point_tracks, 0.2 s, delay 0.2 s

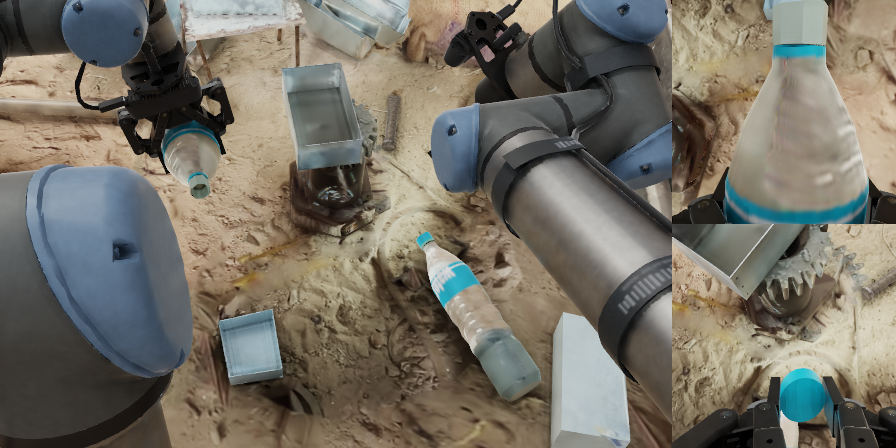R 144 -100 859, -40 32 86, 65 -56 51, 30. L -196 -92 910, 18 71 68, -93 34 -11, 74. Camera 879, 4 -56 -83
0: (502.7, 104.3, 0.756)
1: (434.9, 157.4, 0.846)
2: (456.7, 138.3, 0.872)
10: (164.0, 84.5, 0.828)
11: (162.2, 169.3, 0.905)
12: (227.0, 147.1, 0.915)

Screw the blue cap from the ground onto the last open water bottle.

0: (485.8, 95.5, 0.653)
1: (396.9, 126.8, 0.741)
2: (407.0, 118.7, 0.753)
10: (196.6, 58.3, 0.787)
11: (220.9, 153.2, 0.842)
12: (252.6, 131.1, 0.864)
